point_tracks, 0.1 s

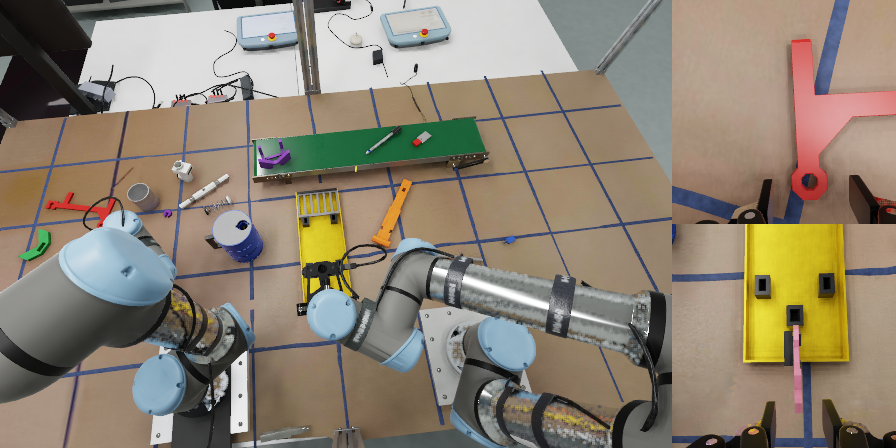R -21 199 840, -2 19 98, 99 -12 4, 34. L -547 155 1032, -22 50 84, -38 -84 40, 54. Camera 1019, -2 -42 -91
0: (327.0, 306.6, 0.723)
1: (316.5, 305.6, 0.839)
2: (338.3, 302.8, 0.842)
10: (146.8, 258.7, 0.932)
11: (154.7, 264.2, 1.047)
12: (158.9, 285.8, 1.018)

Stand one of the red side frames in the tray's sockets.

0: (326.9, 306.6, 0.722)
1: (316.6, 305.5, 0.839)
2: (338.1, 302.7, 0.841)
10: (146.9, 259.2, 0.935)
11: (154.6, 264.6, 1.050)
12: (158.9, 286.3, 1.021)
